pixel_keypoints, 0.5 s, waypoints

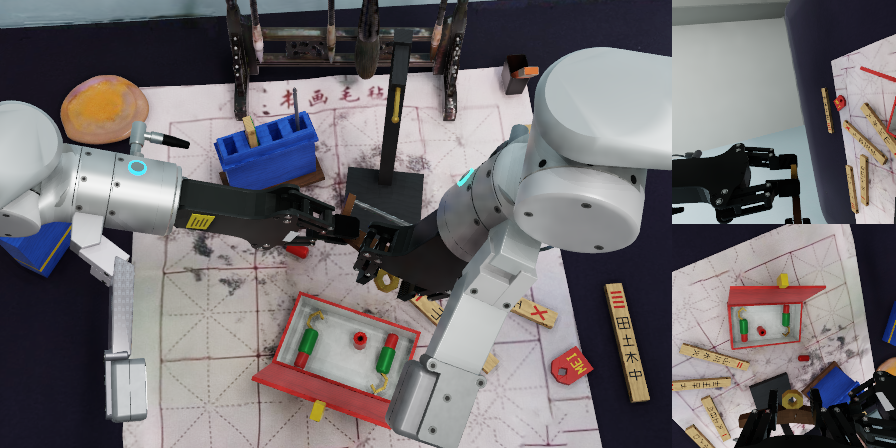R 43 45 621, -33 30 89, -90 -38 -21, 30. L 6 5 632, 94 16 31, -34 31 89, 8. Camera 808, 0 -41 -91

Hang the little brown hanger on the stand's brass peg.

R637512473593595479533558477 L308493502453523488459506501
